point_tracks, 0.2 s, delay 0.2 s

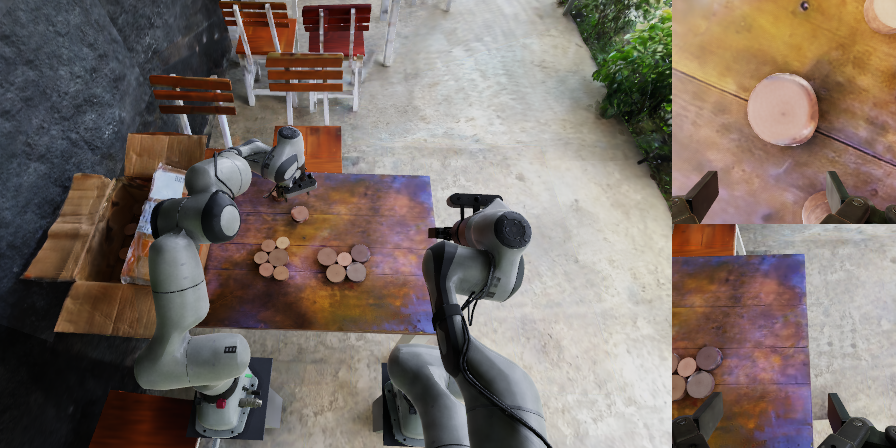R 317 30 1019, 1 5 100, 100 4 -1, 88. L -155 -106 1473, -4 52 85, -92 32 -24, 88. Camera 1277, 1 -50 -86
0: (466.7, 233.7, 0.899)
1: (432.2, 234.1, 1.020)
2: (471.6, 235.6, 1.018)
10: (295.0, 178.1, 1.371)
11: (283.9, 201.3, 1.460)
12: (309.5, 193.0, 1.486)

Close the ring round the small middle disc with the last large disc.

0: (466.7, 233.7, 0.899)
1: (432.1, 234.1, 1.020)
2: (471.7, 235.6, 1.018)
10: (294.8, 183.6, 1.370)
11: (284.0, 205.6, 1.463)
12: (310.2, 198.2, 1.483)
